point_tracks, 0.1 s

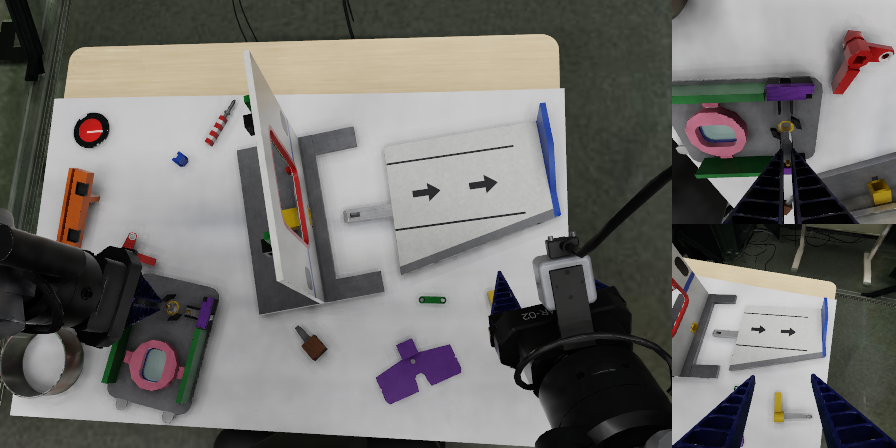R 204 50 638, -8 -57 82, 97 -25 -7, 57. L -250 109 827, 26 22 94, 23 -96 17, 9. Camera 856, -13 -21 -97
0: (575.7, 356.5, 0.540)
1: (493.3, 280.3, 0.641)
2: (565.8, 262.7, 0.635)
10: (97.7, 293.7, 0.714)
11: (156.2, 293.4, 0.829)
12: (150.2, 314.6, 0.825)

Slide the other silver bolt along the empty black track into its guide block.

0: (575.4, 356.4, 0.539)
1: (492.8, 280.4, 0.641)
2: (565.7, 262.7, 0.635)
10: (106.6, 295.8, 0.735)
11: (161.4, 299.0, 0.849)
12: (157.4, 313.0, 0.846)
